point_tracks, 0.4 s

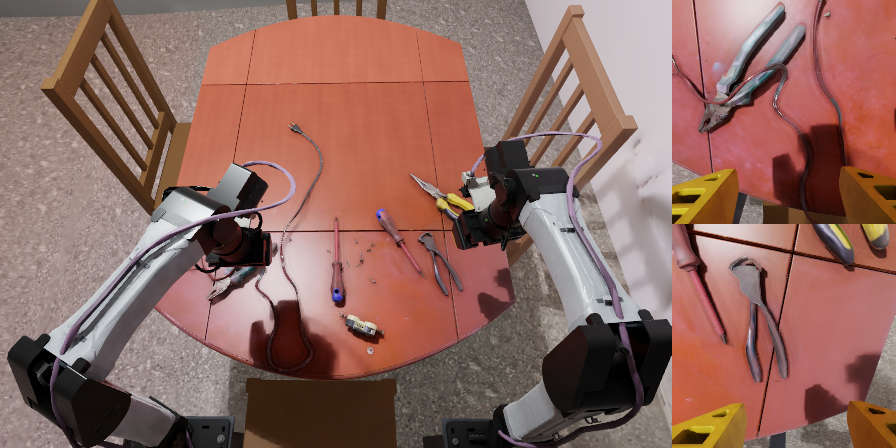R 278 24 793, -2 31 95, 98 -20 8, 50. L -170 59 758, 2 28 96, 100 -3 -2, 52. Camera 876, -3 -48 -88
0: (502.0, 216.6, 0.679)
1: (460.0, 240.0, 0.790)
2: (493.7, 232.8, 0.796)
10: (227.9, 240.1, 0.643)
11: (265.0, 254.8, 0.758)
12: (226.8, 255.9, 0.759)

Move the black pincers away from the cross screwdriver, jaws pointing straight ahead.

0: (474.7, 209.5, 0.736)
1: (441.1, 238.1, 0.843)
2: (472.2, 229.8, 0.850)
10: (187.7, 244.2, 0.605)
11: (233.7, 253.3, 0.722)
12: (193.3, 253.2, 0.724)
